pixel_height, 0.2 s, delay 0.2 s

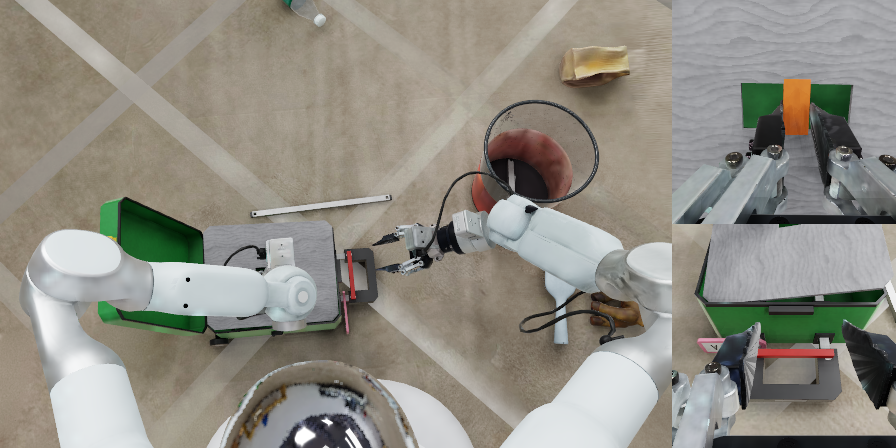R 88 1246 325, -83 56 -7, -9 -1 100, 51. L -138 1291 297, -20 93 32, 98 17 10, 16. Camera 1425, 0 95 30, 100 0 0

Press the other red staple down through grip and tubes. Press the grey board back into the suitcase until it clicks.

R378257179500500500501 L273278108500500500484
